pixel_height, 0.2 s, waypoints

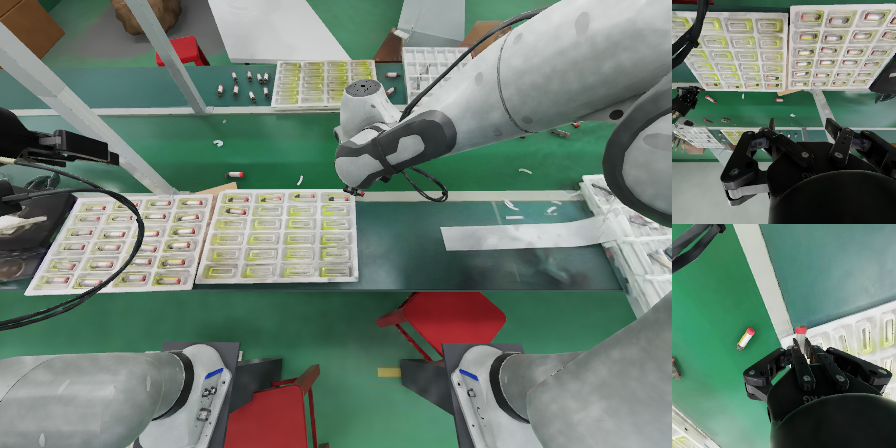R 47 637 444, 0 100 0, -34 0 -94, 14. L -425 315 286, -1 89 46, -100 -1 -1, 88. Camera 708, -2 89 45, 100 2 0

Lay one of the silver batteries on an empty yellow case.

R347195070500485500486
